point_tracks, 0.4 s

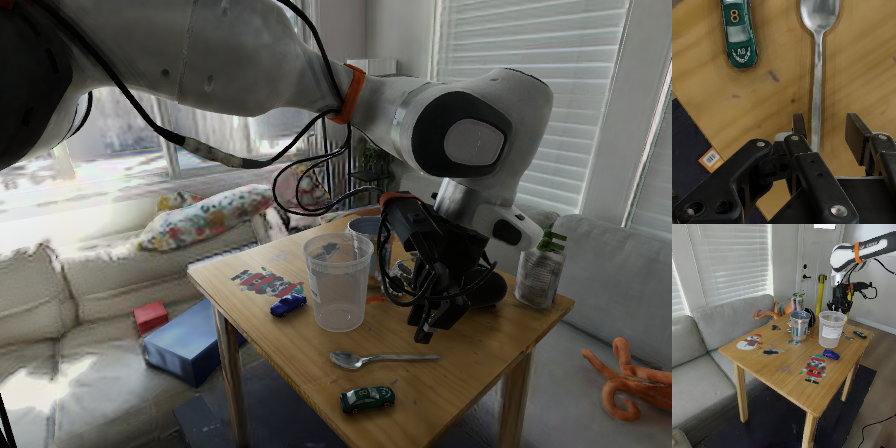R 121 148 548, -26 90 35, -9 -38 92, 36. Camera 413, -2 -92 -39
0: (450.0, 254.0, 0.507)
1: (425.6, 339.5, 0.523)
2: (414.4, 315.2, 0.574)

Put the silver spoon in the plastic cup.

0: (434.4, 284.5, 0.525)
1: (412.6, 366.2, 0.542)
2: (403.2, 340.5, 0.593)
